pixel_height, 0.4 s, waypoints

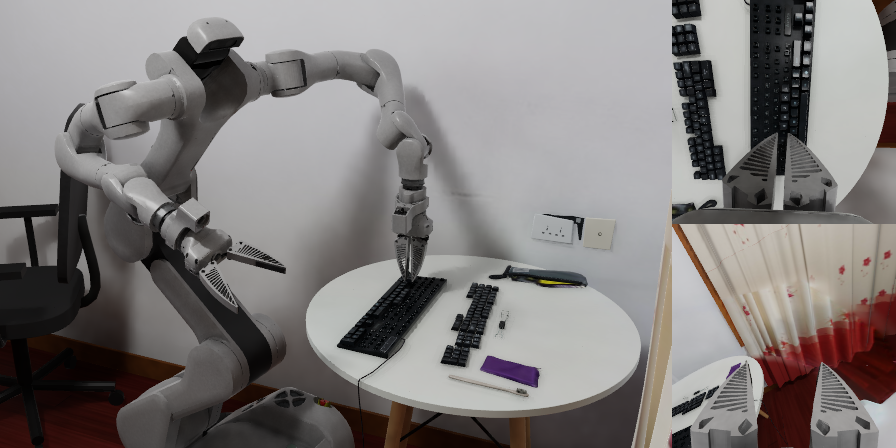R -148 598 1286, 77 35 -54, -63 28 -72, 119. L 192 785 1765, 1 100 0, -91 1 42, 13. Base. Camera 842, 0 34 94, 100 0 0

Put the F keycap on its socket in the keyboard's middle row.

R259287244500500500500 L409278048500500500496 B500500500
